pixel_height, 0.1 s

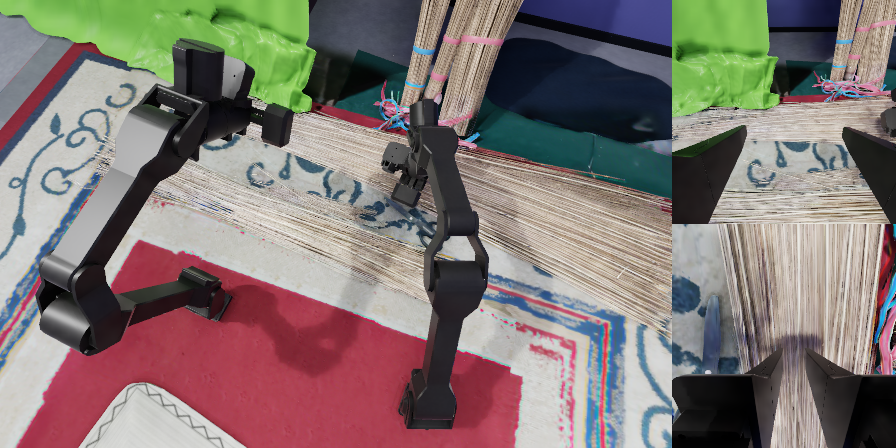R 206 732 410, 15 95 26, 43 -30 85, 19. L -138 493 421, 32 62 71, 92 -2 -40, 86. Camera 795, 0 93 36, 100 0 0

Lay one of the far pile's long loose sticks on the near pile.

R417175063500500499501 L261107302500500500500
